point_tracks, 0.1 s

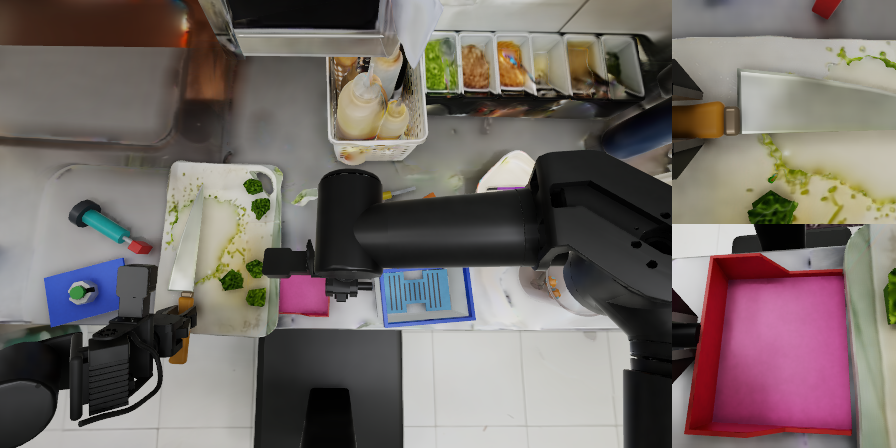R 11 123 663, 1 39 92, 3 -92 39, 18. L -300 176 644, 0 -7 100, 100 5 0, 29. Camera 707, 1 -14 -99
0: (342.0, 269.4, 0.553)
1: (341.2, 294.6, 0.656)
2: (341.7, 275.7, 0.671)
10: (147.4, 340.4, 0.524)
11: (194.8, 314.9, 0.644)
12: (169.9, 313.7, 0.644)

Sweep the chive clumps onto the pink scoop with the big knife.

0: (342.0, 269.4, 0.553)
1: (341.4, 290.0, 0.659)
2: (341.6, 280.1, 0.667)
10: (146.9, 347.9, 0.523)
11: (192.2, 320.9, 0.642)
12: (172.2, 319.6, 0.642)
